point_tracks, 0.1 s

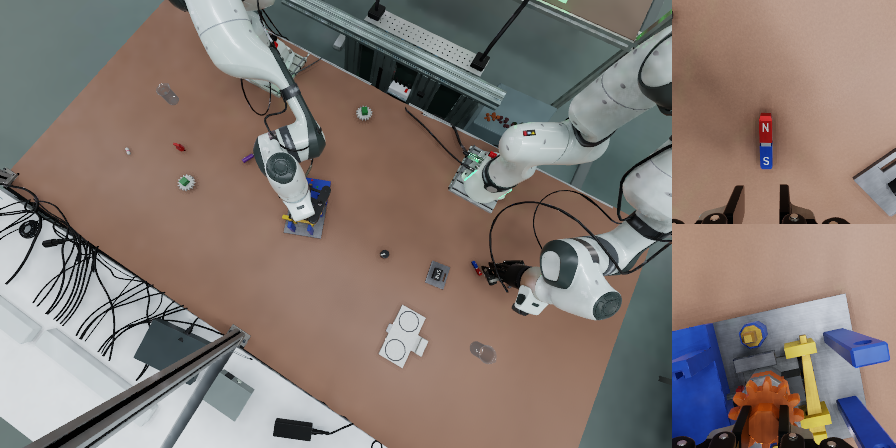R -118 -60 901, 2 19 98, -39 91 -17, 22. L 539 153 871, -10 -4 99, -91 41 -8, 27. Camera 971, -1 -19 -98
0: (297.9, 197.9, 0.783)
1: (306.0, 202.6, 0.905)
2: (301.3, 212.9, 0.897)
10: (516.7, 275.8, 0.751)
11: (482.7, 270.1, 0.869)
12: (494.1, 264.5, 0.872)

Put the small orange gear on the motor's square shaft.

0: (298.1, 197.6, 0.787)
1: (304.7, 204.9, 0.906)
2: (302.5, 209.8, 0.903)
